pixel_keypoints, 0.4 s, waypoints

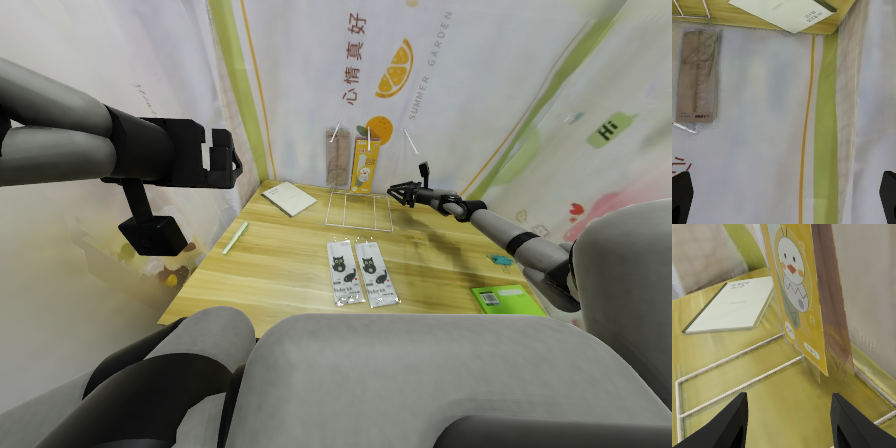R 204 -125 686, -88 -26 40, 48 -43 77, 40. L -192 -86 279, -2 -14 99, -100 -3 -2, 89. Base. Camera 511, 5 -70 -72

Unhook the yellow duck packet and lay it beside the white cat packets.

R585453555550447531554433530 L278380500 B500500500
